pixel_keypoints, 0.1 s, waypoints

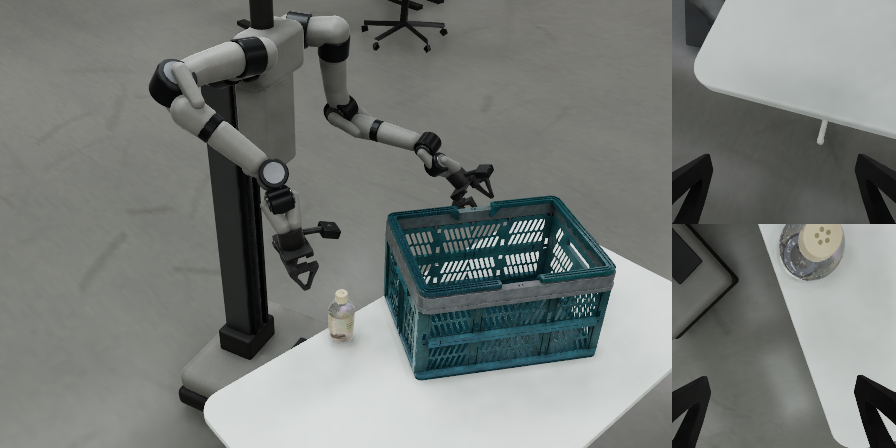R -83 113 1706, 15 79 60, 36 52 -78, 89. L 431 -56 2192, 69 70 17, -50 64 -59, 89. Base. Camera 1250, 0 -83 -56

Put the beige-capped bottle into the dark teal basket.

R454513500456554500472595500 B515502508
